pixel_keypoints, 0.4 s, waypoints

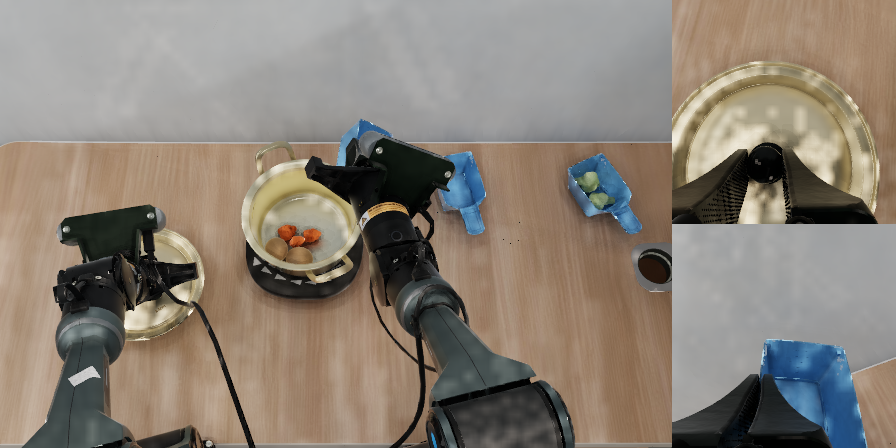R 26 -93 938, -22 -67 71, 84 24 48, 1. L -257 67 966, -9 -2 100, 98 -16 8, 22. Camera 976, 0 -44 -90

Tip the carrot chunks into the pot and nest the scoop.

R563481515534397525546397518 L283591500310575499295578501
